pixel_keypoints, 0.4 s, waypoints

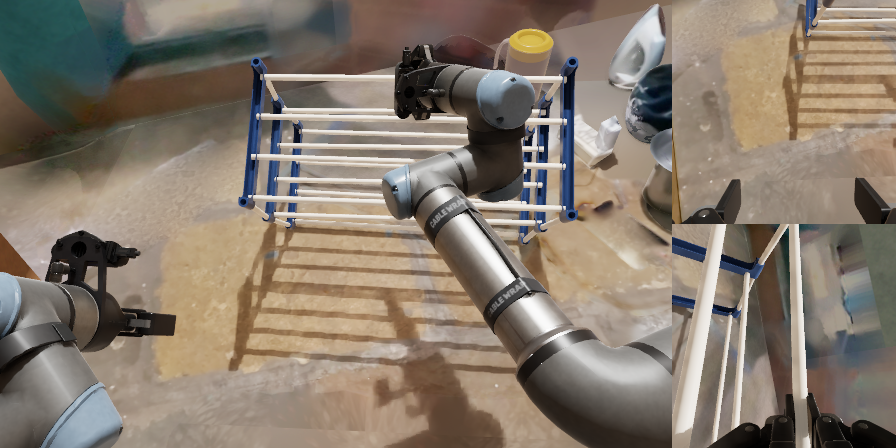R 126 -274 1008, -37 -34 87, -1 -93 -37, 13. L -280 140 757, 11 21 97, 99 4 -12, 88. Camera 1057, -8 -66 -75

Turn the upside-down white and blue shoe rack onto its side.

R597437417561394411561378409
